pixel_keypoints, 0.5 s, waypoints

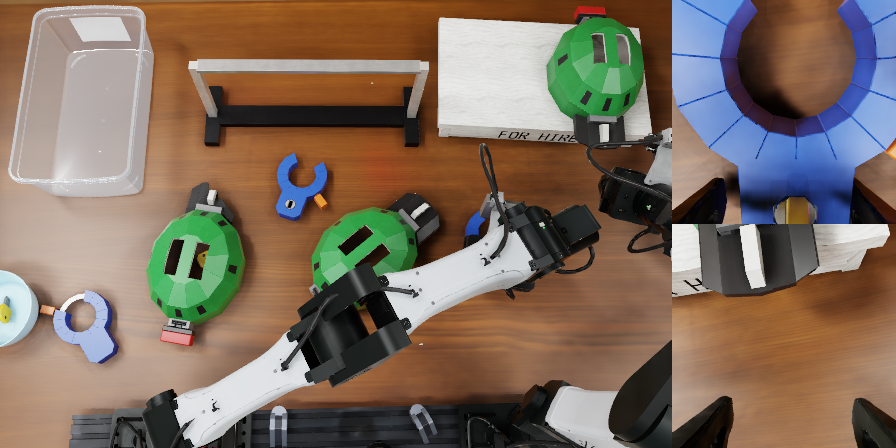R 432 -56 853, 2 -31 95, 98 21 5, 59. L 239 69 902, 1 16 99, 99 16 -4, 58. Camera 894, 0 -31 -95

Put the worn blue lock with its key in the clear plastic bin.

R827478500759436500811453500 L672554498662568499638562497
